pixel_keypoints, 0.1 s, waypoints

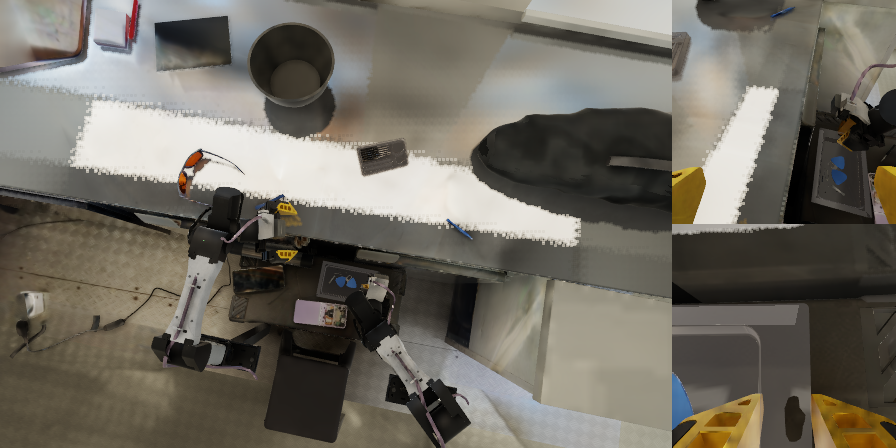R 116 204 1262, 10 -44 89, 98 19 -2, 25. L -110 21 1012, 93 5 38, 3 98 -20, 93. Camera 1315, 0 -15 -99

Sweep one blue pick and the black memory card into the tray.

R536632514532596514542599513 L409509499457548499456478500
